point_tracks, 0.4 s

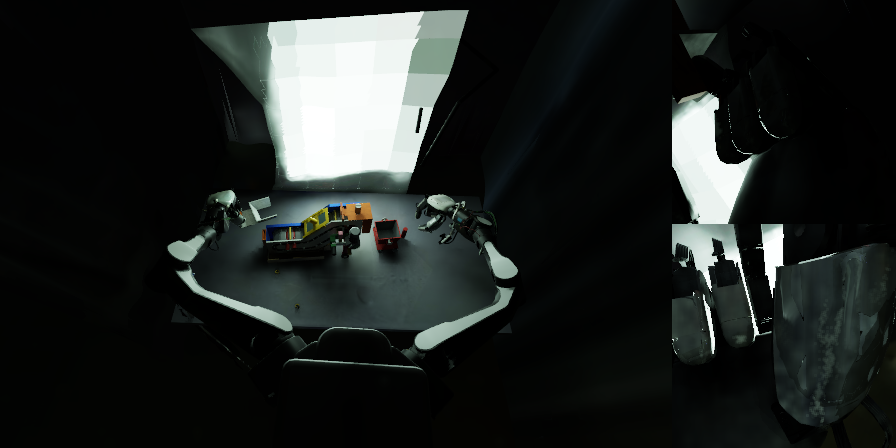R 316 -8 1314, -77 41 49, 12 84 -53, 34, tips 30 101 74, 32 41 79, 27 73 8, 43 70 -3, 56 69 -17. L -343 -28 1271, 58 22 78, -36 -79 49, 15, tips 27 -89 78, 28 -47 79, 22 -72 16, 38 -71 6, 54 -70 -5. Camera 1221, 2 -54 -84
0: (449.7, 207.9, 1.256)
1: (418.3, 215.8, 1.328)
2: (421.8, 227.9, 1.300)
3: (0.030, 0.101, 0.074)
4: (0.032, 0.041, 0.079)
5: (0.027, 0.073, 0.008)
6: (0.043, 0.070, -0.003)
7: (0.056, 0.069, -0.017)
10: (213.1, 207.7, 1.177)
11: (240.3, 212.6, 1.279)
12: (242.5, 220.1, 1.262)
13: (0.027, -0.089, 0.078)
14: (0.028, -0.047, 0.079)
15: (0.022, -0.072, 0.016)
16: (0.038, -0.071, 0.006)
17: (0.054, -0.070, -0.005)

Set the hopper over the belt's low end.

0: (449.7, 207.9, 1.256)
1: (418.0, 215.2, 1.330)
2: (422.0, 228.6, 1.298)
3: (0.030, 0.100, 0.074)
4: (0.032, 0.042, 0.079)
10: (226.3, 209.6, 1.169)
11: (255.4, 218.2, 1.258)
12: (255.7, 222.8, 1.247)
16: (0.037, -0.071, 0.006)
